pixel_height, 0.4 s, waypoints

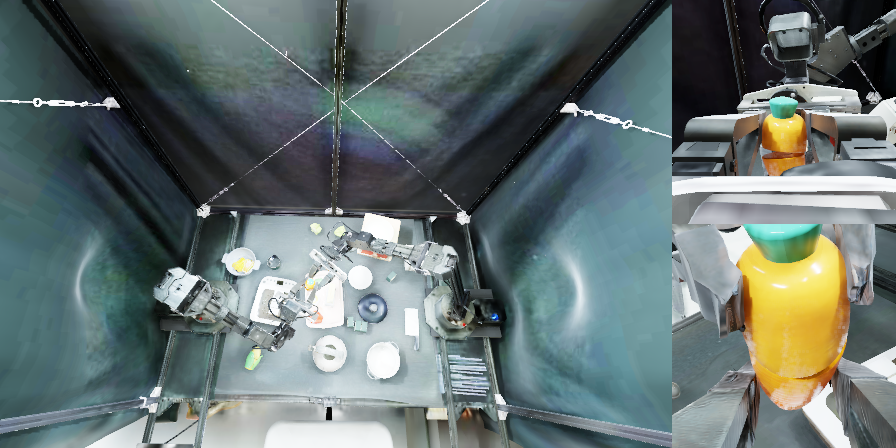R -59 1031 260, -63 12 -77, -77 4 64, 25. L -58 982 264, 50 -2 87, 87 7 -50, 27. Camera 1238, 2 90 44, 100 -2 0

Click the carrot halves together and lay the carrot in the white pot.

R312285217499501501490 L310284243499499504489
